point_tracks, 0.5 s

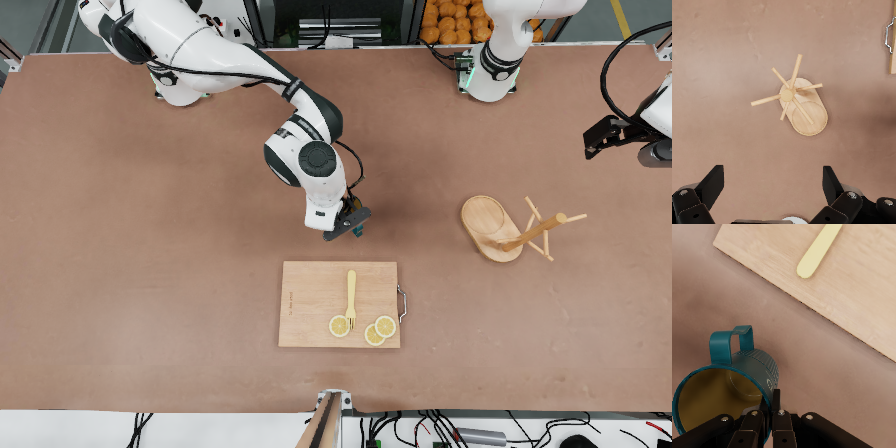R -3 -18 994, 10 29 95, -85 53 -7, 6. L 491 -122 646, 9 30 95, -99 -3 10, 89. Camera 1050, -3 -34 -94
0: (329.8, 202.0, 0.879)
1: (338.9, 214.8, 0.995)
2: (330.7, 219.9, 0.993)
10: (666.1, 115.8, 0.532)
11: (581.0, 154.9, 0.652)
12: (647.1, 155.3, 0.641)

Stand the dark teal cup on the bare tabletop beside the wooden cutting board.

0: (335.4, 205.8, 0.907)
1: (342.0, 219.2, 1.022)
2: (335.8, 222.7, 1.020)
